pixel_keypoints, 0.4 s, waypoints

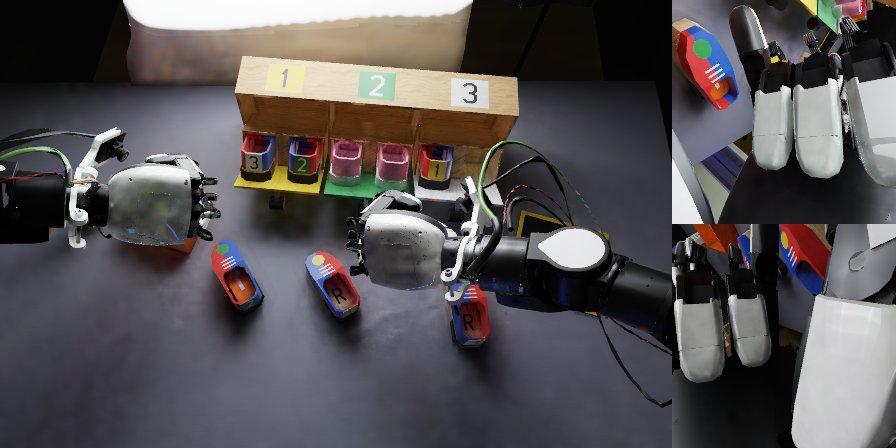R 80 4 687, -6 17 98, 100 2 5, 45, tips 39 106 69, 43 37 75, 22 73 5, 37 71 -9, 48 71 -25. L -205 -37 699, 1 36 93, 99 9 -5, 38, tips 44 -104 71, 44 -39 74, 22 -72 11, 34 -72 -3, 47 -70 -18. Camera 726, 0 -40 -92

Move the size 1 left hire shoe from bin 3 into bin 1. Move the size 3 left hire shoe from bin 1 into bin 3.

R682451495625478501679482493t500500500 L315393500370462500323456500t500500500i500500500
